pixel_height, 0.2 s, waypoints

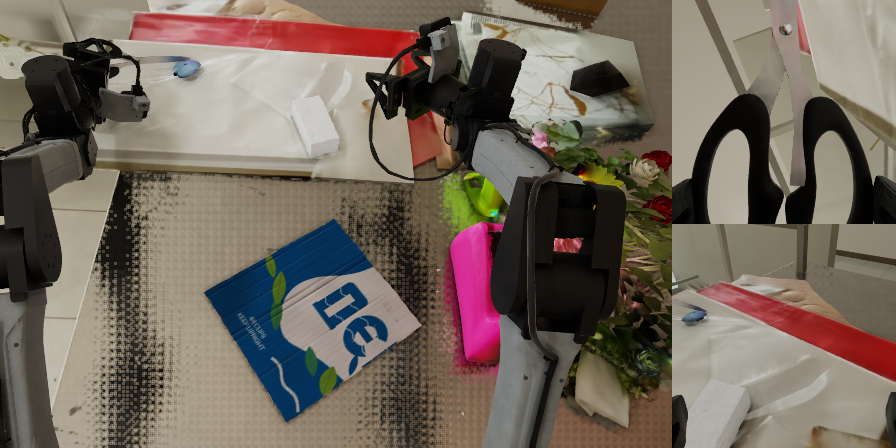R 146 534 637, -62 21 75, 77 1 64, 98. L -358 620 684, -9 19 98, -28 94 -20, 85. Camera 714, 8 84 53, 100 -9 0

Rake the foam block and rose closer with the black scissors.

R396068180500500500500 L100070096499517503458
